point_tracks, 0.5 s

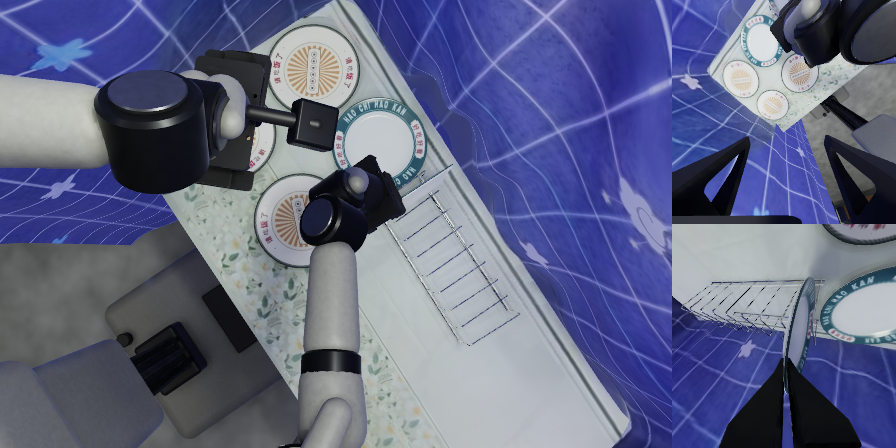R 95 -31 828, 56 14 82, -35 -85 39, 3. L -107 -102 581, 1 4 100, -15 99 -4, 89. Camera 996, 0 -5 -100
0: (356.0, 189.5, 0.730)
1: (398.4, 210.6, 0.823)
2: (392.7, 198.2, 0.832)
10: (214.2, 103.7, 0.461)
11: (232.3, 180.7, 0.579)
12: (247.6, 85.1, 0.583)

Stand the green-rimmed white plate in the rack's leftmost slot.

0: (355.8, 190.2, 0.732)
1: (397.9, 210.4, 0.826)
2: (393.0, 199.9, 0.834)
10: (214.8, 105.3, 0.459)
11: (232.8, 182.3, 0.577)
12: (248.2, 86.3, 0.581)
